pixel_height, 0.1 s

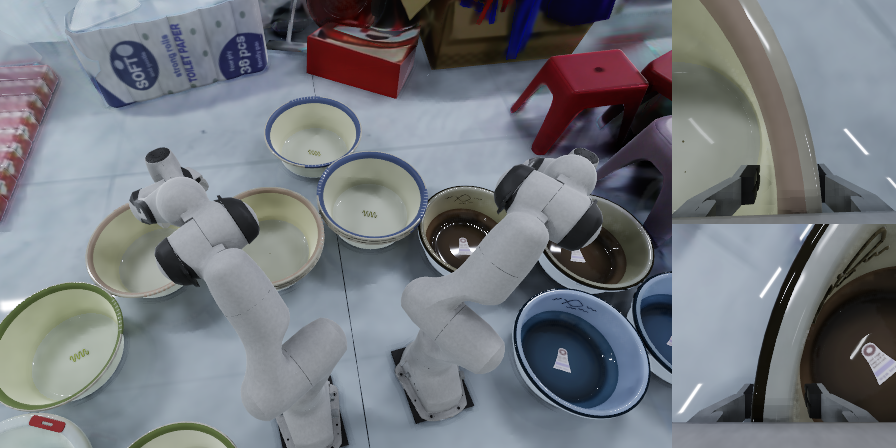R 699 1203 823, 0 100 0, 68 0 -74, 38. L -491 1193 816, 2 100 0, 57 -1 82, 38. Camera 1293, 0 84 54, 100 0 0

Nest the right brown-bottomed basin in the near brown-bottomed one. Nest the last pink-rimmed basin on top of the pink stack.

R545213088500500499462 L188213099500500501462
